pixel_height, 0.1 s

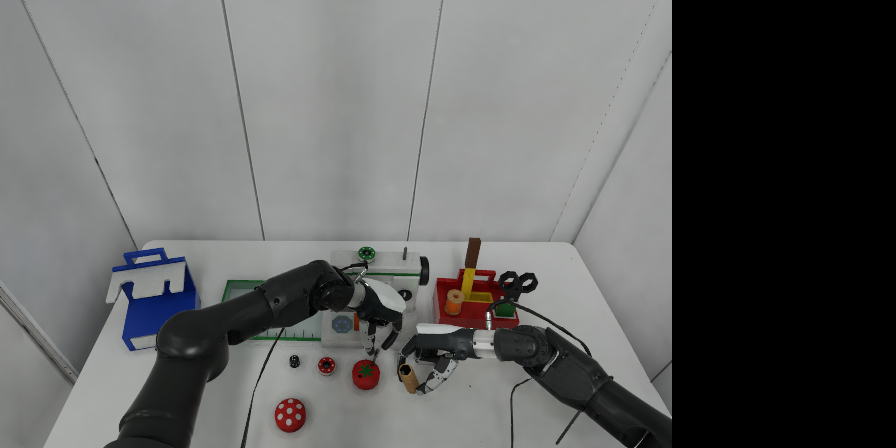R 137 761 380, -62 40 -68, -68 16 72, 25, tips -59 130 173, -54 178 166, -41 122 106, -59 127 97, -85 124 93. L 79 758 456, -12 93 -36, 84 28 47, 25, tips -6 130 185, -6 175 180, 5 124 115, 24 130 113, 45 130 116. Camera 828, -1 67 74, 100 1 0

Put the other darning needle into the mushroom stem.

R412384068500500500475t500499500i500499500r500500500l500500500 L377355056500500500475t499507497i500492498
